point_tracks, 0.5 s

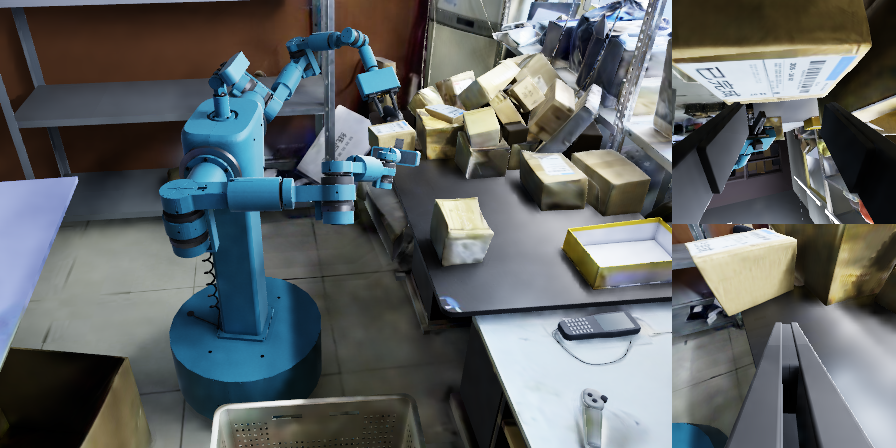R 213 -222 1951, 23 -10 97, 96 15 -22, 0. L 188 -408 2118, 32 91 -27, 94 -27 18, 49. Camera 992, 0 -83 -56
0: (395.5, 156.4, 1.834)
1: (397.5, 156.3, 1.953)
2: (403.5, 157.1, 1.948)
10: (377.1, 81.8, 2.151)
11: (397.3, 107.8, 2.124)
12: (379.4, 112.4, 2.112)

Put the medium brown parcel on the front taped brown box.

0: (392.6, 151.8, 1.916)
1: (397.2, 148.0, 2.031)
2: (402.8, 149.3, 2.026)
10: (369.2, 88.5, 2.211)
11: (388.2, 114.9, 2.193)
12: (371.1, 118.9, 2.177)
